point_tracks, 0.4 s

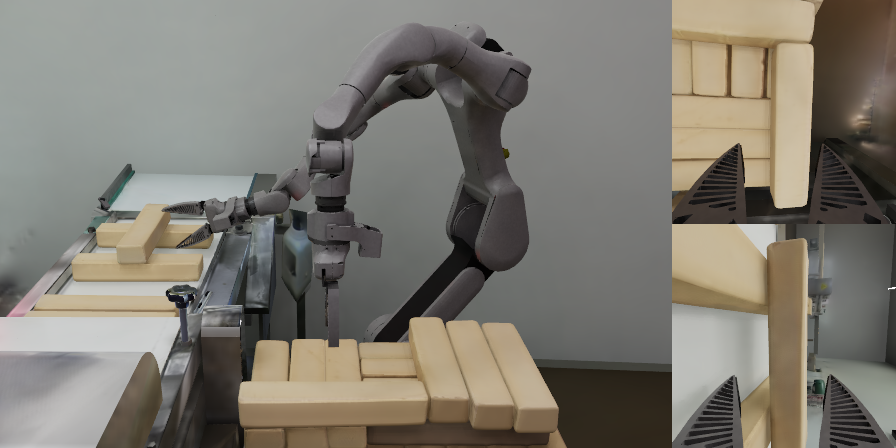R -492 12 2243, -96 25 9, -27 -90 -34, 112. L -8 205 1434, 0 98 21, 6 21 -97, 99. Camera 876, 0 -94 -34
0: (210.4, 217.7, 2.232)
1: (180.1, 247.4, 2.265)
2: (165.0, 207.9, 2.220)
10: (331.7, 270.4, 1.408)
11: (333.7, 341.9, 1.376)
12: (330.3, 319.9, 1.492)

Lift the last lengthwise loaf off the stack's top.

0: (210.9, 217.8, 2.234)
1: (180.8, 247.7, 2.268)
2: (165.6, 207.8, 2.223)
10: (331.8, 270.4, 1.408)
11: (333.8, 342.0, 1.375)
12: (330.2, 319.8, 1.493)
